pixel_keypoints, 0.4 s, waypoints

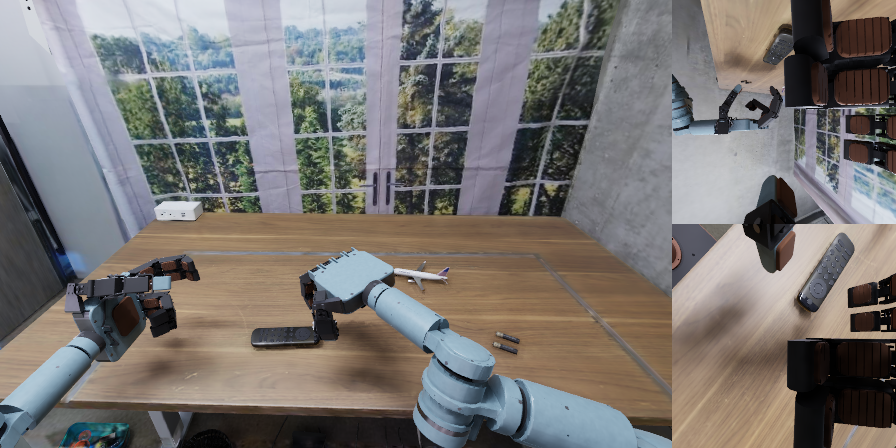R -16 174 588, 1 90 44, 18 43 -88, 75, tips -75 -64 115, -92 -149 119, -71 -164 116, -14 -82 62, 5 -92 53. L -273 98 551, 98 -16 -7, 6 -7 100, 70, tips -75 69 112, -87 149 115, -64 163 113, -12 82 61, 8 91 52. Base. Camera 526, 0 -88 -47

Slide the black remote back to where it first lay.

done
